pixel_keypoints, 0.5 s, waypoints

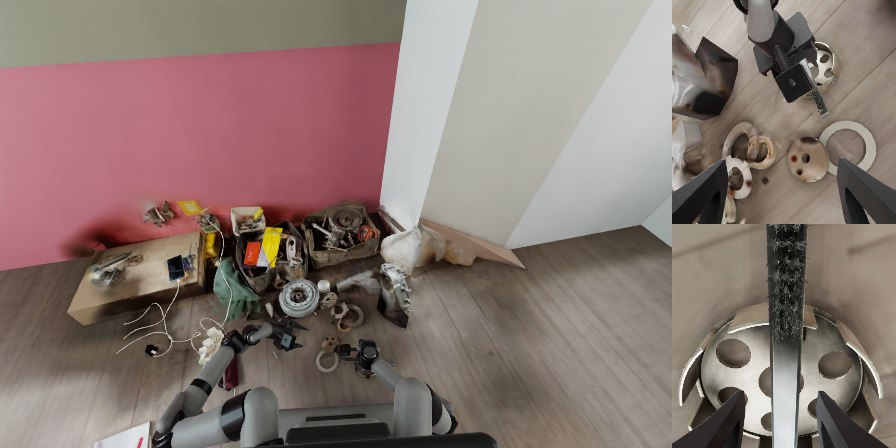R 123 582 1272, 0 71 70, 9 -70 71, 38. L -123 418 1102, 83 36 43, -31 93 -18, 57. Camera 1354, 0 -71 -71

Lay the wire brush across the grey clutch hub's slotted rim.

R532675459530707458530681467 L437658500463686499471651501
